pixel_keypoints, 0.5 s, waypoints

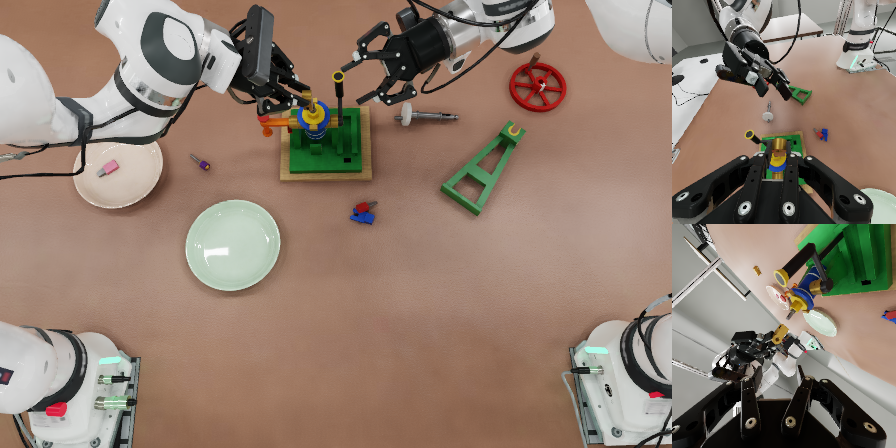R 31 -246 891, -88 47 6, 44 78 44, 60. L -63 -236 925, 72 19 67, -4 97 -23, 25. Camera 1039, -2 -33 -94

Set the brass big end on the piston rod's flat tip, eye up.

R577243499507264500526321498 L415266503468310506470296499
